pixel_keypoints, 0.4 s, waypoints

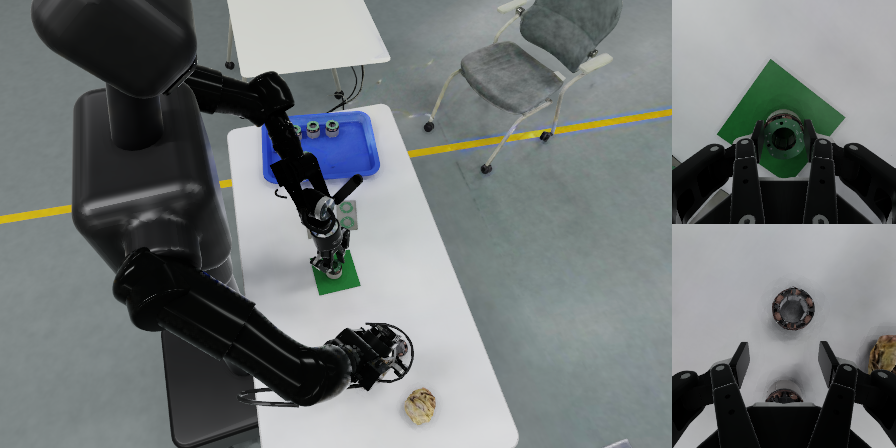R 123 314 1079, 24 29 93, 72 59 -37, 67. L 0 112 1212, 17 64 75, -62 66 -42, 41. Camera 1146, 0 -54 -84

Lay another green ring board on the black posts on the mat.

R543691500536673501565712499 L492521501494571502506551499
